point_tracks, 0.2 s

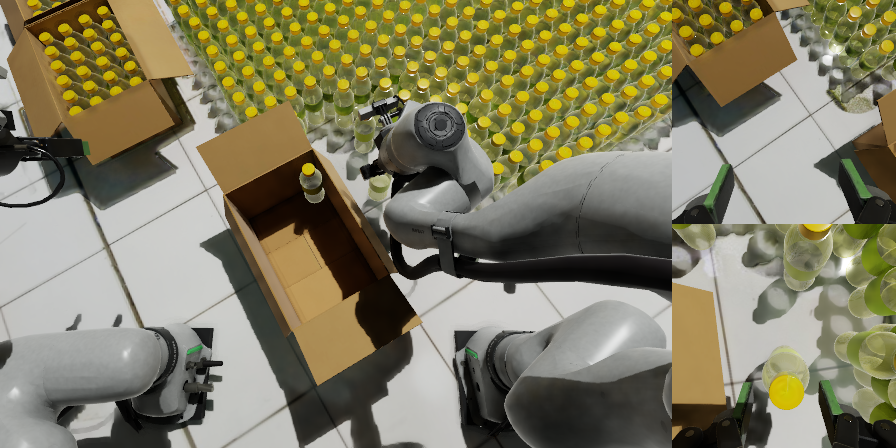R 109 -131 823, -10 1 100, 90 -42 9, 60. L -467 -127 607, 3 -21 98, 100 -1 -4, 91. Camera 929, -4 -28 -96
0: (397.0, 157.2, 0.704)
1: (367.6, 174.2, 0.820)
2: (398.6, 160.2, 0.827)
10: (-8.1, 149.5, 0.490)
11: (92.5, 148.2, 0.605)
12: (28.9, 149.4, 0.609)

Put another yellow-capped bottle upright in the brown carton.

0: (395.2, 157.9, 0.714)
1: (367.5, 174.2, 0.830)
2: (396.7, 161.3, 0.836)
